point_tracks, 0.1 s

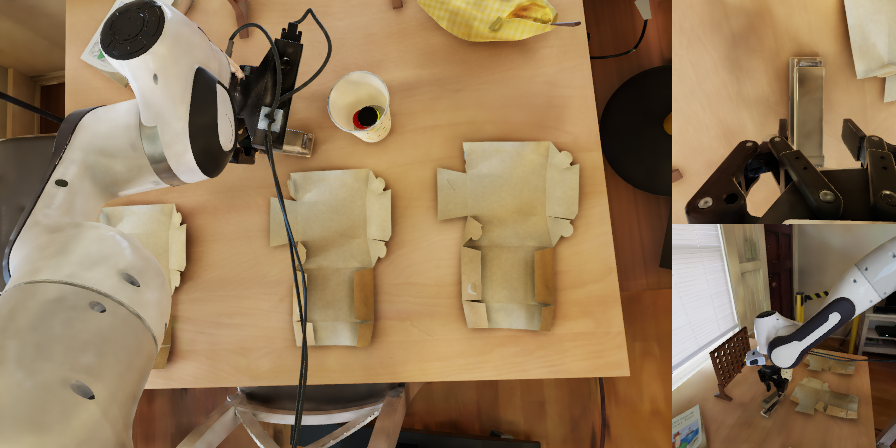R -111 -141 855, 24 13 96, -18 98 -8, 55. Camera 848, -24 -12 -96
0: (230.3, 106.3, 0.740)
1: (267.9, 108.6, 0.858)
2: (258.5, 155.7, 0.852)

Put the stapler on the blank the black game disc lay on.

0: (229.3, 106.6, 0.739)
1: (267.1, 108.9, 0.858)
2: (257.8, 155.8, 0.852)
